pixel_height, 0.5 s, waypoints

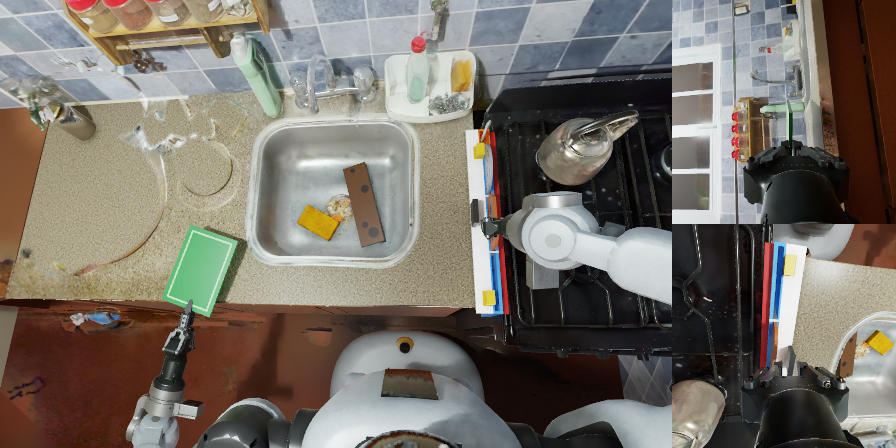R 188 866 232, -13 94 32, -99 -11 -7, 23. L -483 906 78, 25 -10 96, -5 99 12, 6. Camera 1363, -15 95 27, 99 16 0

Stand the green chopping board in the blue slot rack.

R453222526489458548501 L264291499525549514494
